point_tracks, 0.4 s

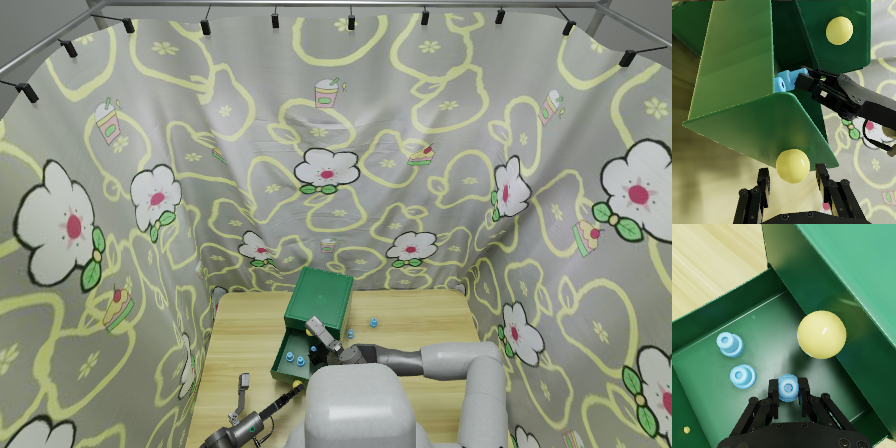R -72 419 1138, -49 16 86, 69 -53 50, 18. L -121 519 1073, 73 -32 60, 35 -58 -74, 45. Camera 1257, 1 -68 -73
0: (331.6, 356.1, 1.035)
1: (310.1, 354.2, 1.129)
2: (318.4, 346.0, 1.148)
10: (264.4, 414.9, 1.002)
11: (300.1, 387.4, 1.049)
12: (294.6, 392.1, 1.097)

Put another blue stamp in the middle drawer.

0: (331.3, 357.5, 1.045)
1: (312.0, 353.6, 1.143)
2: (316.3, 349.3, 1.153)
10: (264.4, 414.9, 1.002)
11: (300.1, 387.3, 1.049)
12: (294.6, 392.0, 1.098)
